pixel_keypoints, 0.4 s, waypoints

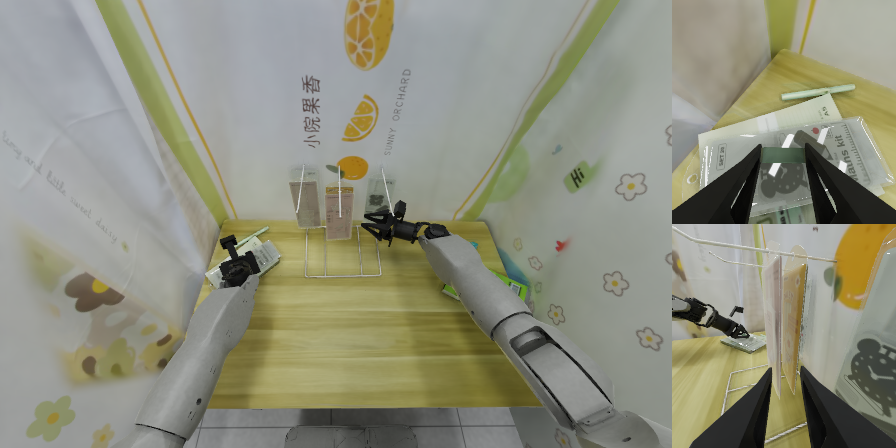R 95 -10 853, -95 -24 17, 30 -76 58, 33. L -315 124 893, -35 -13 93, 89 -36 28, 50. Base. Head 0 53. Camera 828, 0 -61 -79

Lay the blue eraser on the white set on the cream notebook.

R568510500528507497532484503 L405573500410554495399560506 B500500500
